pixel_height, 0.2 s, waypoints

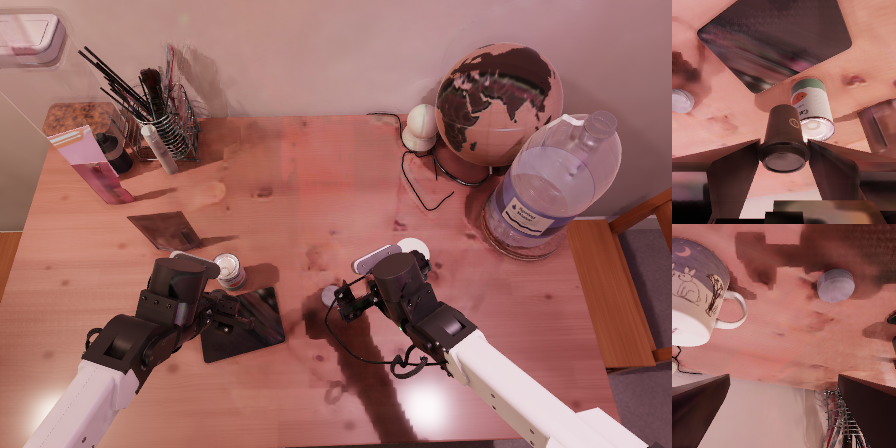R 64 731 253, -30 73 61, -89 2 -46, 87. L -191 704 197, 12 88 47, -96 -1 27, 35. Camera 865, 1 90 43, 100 -1 0

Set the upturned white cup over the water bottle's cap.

R388273132484494492501 L218300160500500500465
